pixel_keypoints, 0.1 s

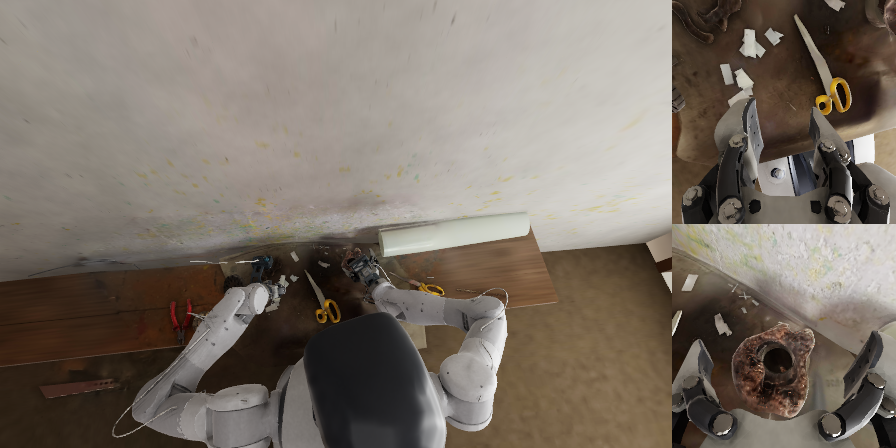R 77 135 1336, -49 -61 62, 83 -55 12, 125. L -205 227 1204, 23 3 97, 97 -8 -22, 44. Camera 1395, -2 -40 -91

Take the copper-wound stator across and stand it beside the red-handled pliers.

R534589504502567500537541504 L428604500452594499433595501
